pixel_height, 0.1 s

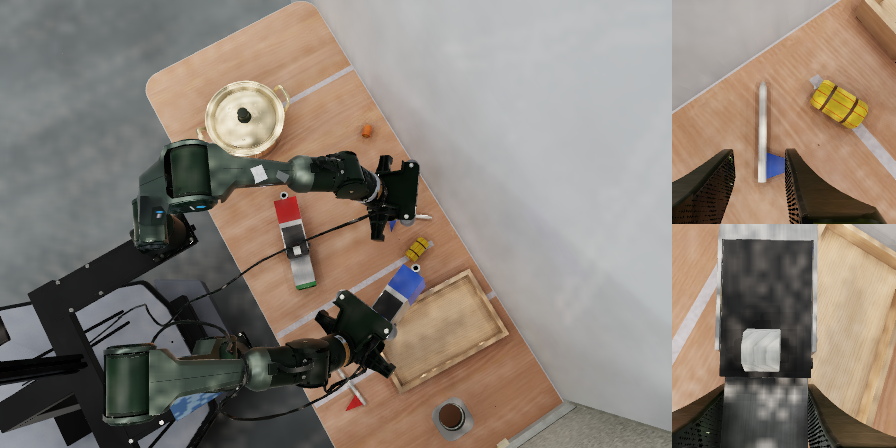R 66 993 -8, 46 86 20, 76 -27 -60, 42. L 125 1018 245, 50 86 -5, -12 1 -99, 31. Camera 1102, 0 98 20, 100 0 0

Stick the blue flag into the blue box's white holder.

R370334109500500500458 L398208079500500500499
